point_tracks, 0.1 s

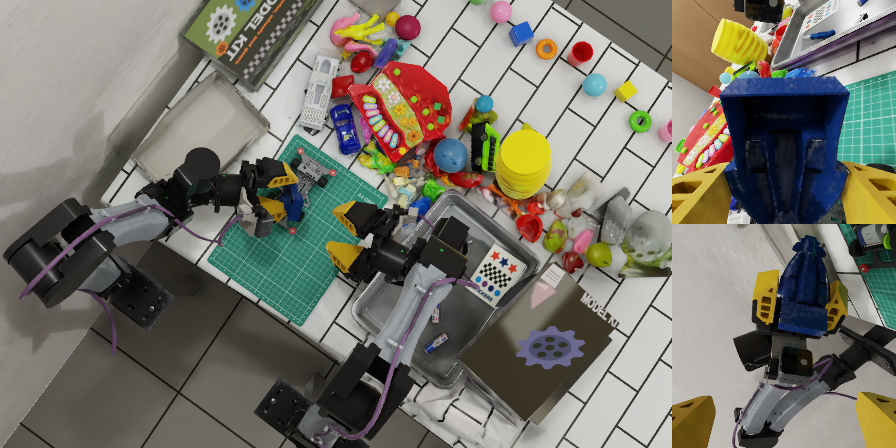R 2 10 1246, -85 -44 28, -12 69 72, 76. L -85 -53 1323, 95 5 31, -23 79 57, 55. Camera 1422, 1 -10 -100
0: (399.9, 262.7, 1.212)
1: (340.6, 209.7, 1.212)
2: (333.6, 248.8, 1.280)
10: (220.6, 189.5, 1.286)
11: (284.2, 210.7, 1.345)
12: (292.2, 176.5, 1.302)

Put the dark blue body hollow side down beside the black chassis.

0: (399.9, 262.7, 1.212)
1: (340.6, 209.8, 1.212)
2: (333.6, 248.7, 1.280)
10: (228.0, 189.5, 1.274)
11: (296.8, 203.0, 1.300)
12: (299.0, 188.7, 1.277)
